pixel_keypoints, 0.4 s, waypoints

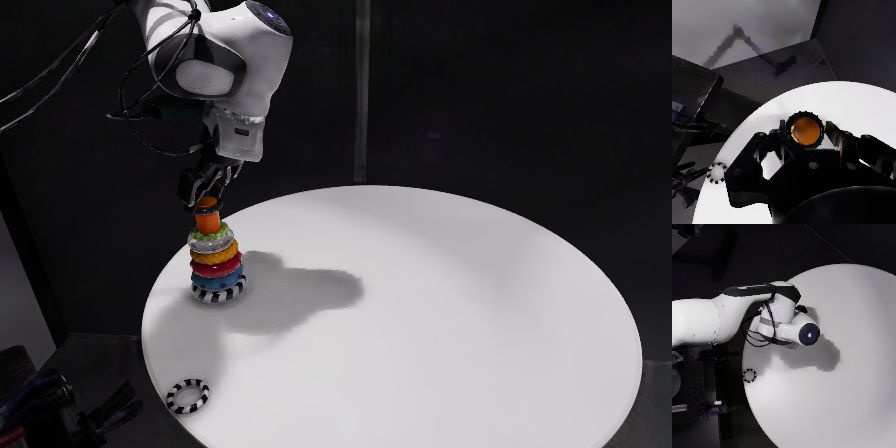R -235 -40 792, -44 66 61, 43 -44 79, 65. Camera 537, -1 -88 -48

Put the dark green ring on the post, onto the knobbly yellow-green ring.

R390418524358503533382480511
